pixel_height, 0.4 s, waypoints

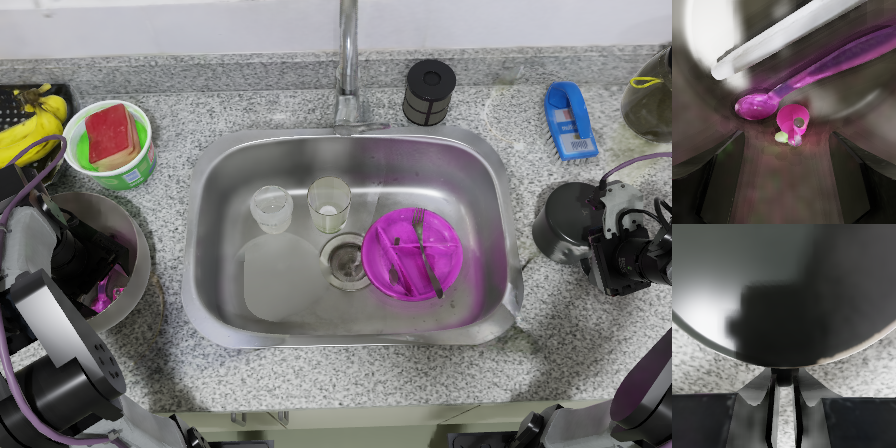R 410 825 281, -15 89 42, 95 0 32, 8. L -356 820 255, -12 99 5, 50 1 87, 69. Camera 1024, 0 91 41, 100 0 0

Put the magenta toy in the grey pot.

R597275199500500500492 L093268279496534503501
